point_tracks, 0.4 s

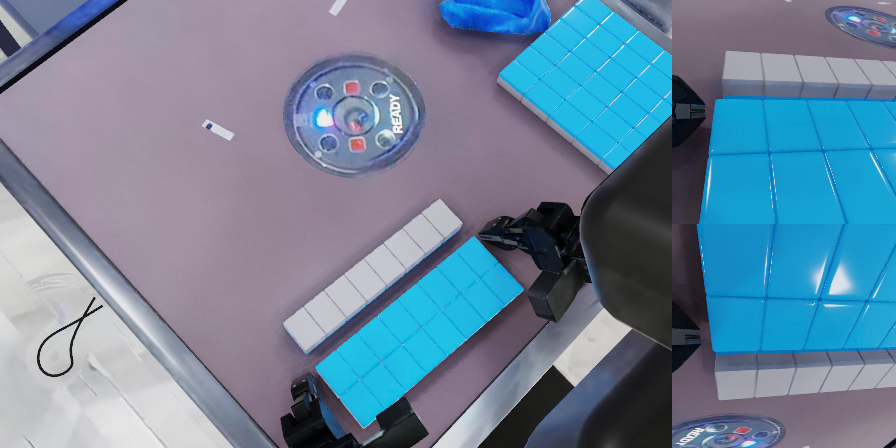R 228 11 1008, -67 -7 74, -44 -76 -48, 0. L -43 217 932, -19 -45 87, 45 75 48, 0. Camera 972, 0 -34 -94
0: (568.5, 239.0, 0.919)
1: (494.9, 236.8, 1.012)
2: (490.3, 226.5, 1.003)
10: (319.3, 451.1, 0.827)
11: (307.8, 390.3, 0.937)
12: (300.8, 380.8, 0.927)

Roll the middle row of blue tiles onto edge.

0: (575.8, 248.6, 0.916)
1: (501.5, 245.4, 1.010)
2: (496.9, 235.1, 1.000)
10: (328.5, 461.3, 0.825)
11: (315.7, 399.4, 0.935)
12: (308.8, 389.9, 0.925)
